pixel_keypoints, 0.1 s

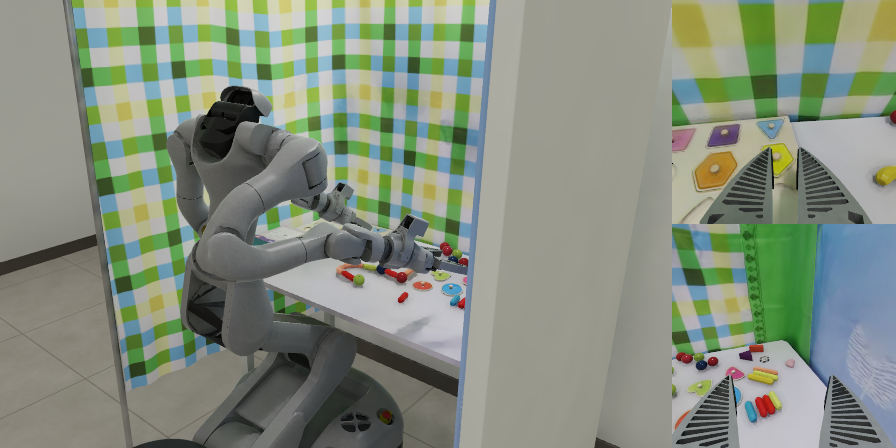R 310 100 1619, 81 17 56, 50 31 -81, 119. L 103 9 2209, 60 31 74, 70 24 -67, 32. Camera 825, 0 -94 -34

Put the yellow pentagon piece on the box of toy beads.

R584547500 L508487506534505505521499508
